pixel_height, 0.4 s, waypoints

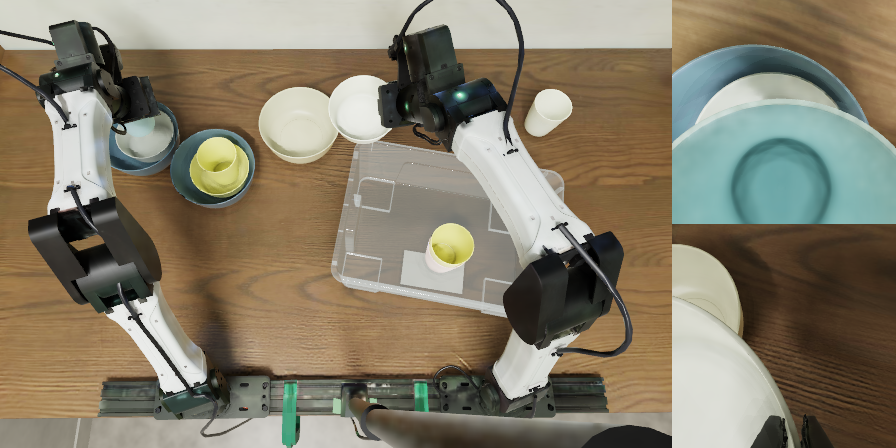R 102 683 459, -26 78 56, 96 13 26, 7. L -377 742 479, -15 87 46, 95 0 31, 76. Camera 904, 1 95 32, 100 -1 0

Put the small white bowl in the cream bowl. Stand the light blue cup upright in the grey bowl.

R331086185503499503493 L125109160500498500482
